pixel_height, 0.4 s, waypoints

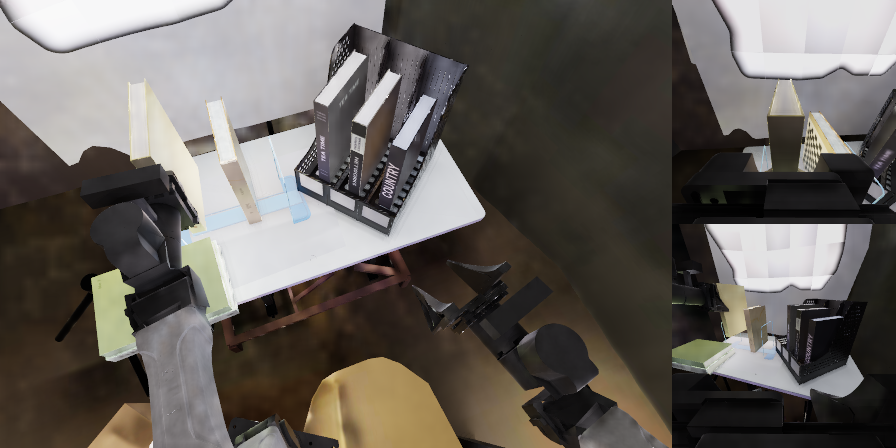R 165 579 184, -57 8 82, 82 0 57, 74. L -275 513 315, -27 17 95, 96 0 27, 24. Camera 744, 0 90 44, 100 0 0

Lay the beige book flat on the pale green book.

R435279165500500500500 L166275232502495484476
